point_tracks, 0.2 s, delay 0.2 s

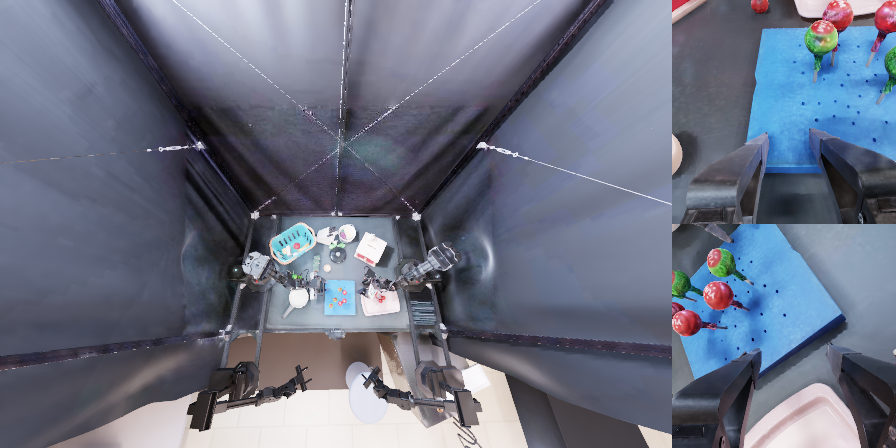R 138 379 1139, -76 23 61, 45 -49 74, 49. L -52 375 1167, 88 17 44, 5 90 -43, 31. Camera 1246, 3 -44 -90
0: (377.2, 287.4, 1.066)
1: (357.1, 292.3, 1.113)
2: (361.3, 283.7, 1.165)
10: (308.9, 285.2, 1.114)
11: (327.6, 290.1, 1.156)
12: (327.4, 281.3, 1.178)

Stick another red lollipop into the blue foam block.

0: (380.0, 283.9, 1.062)
1: (360.1, 291.6, 1.100)
2: (364.8, 285.6, 1.158)
10: (308.5, 285.2, 1.117)
11: (327.1, 290.2, 1.160)
12: (326.9, 281.5, 1.182)
